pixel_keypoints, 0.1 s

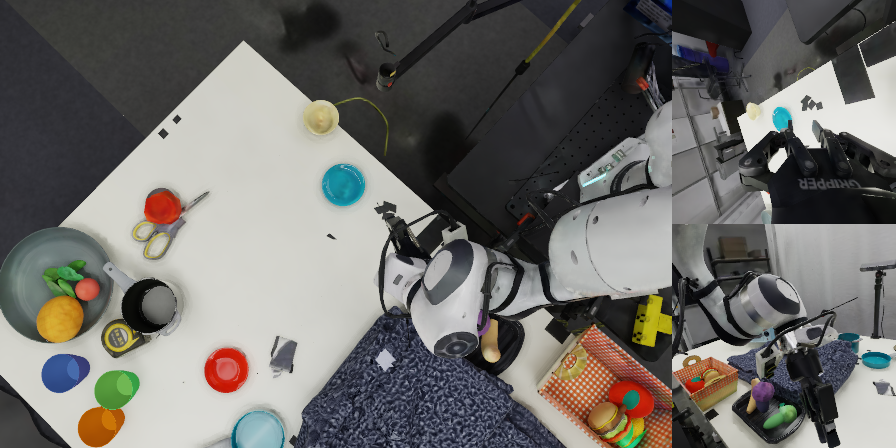R 117 11 1108, -19 -51 84, 28 79 54, 39. Camera 1215, 0 -14 -99

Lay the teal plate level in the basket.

R540532545521461528526496536
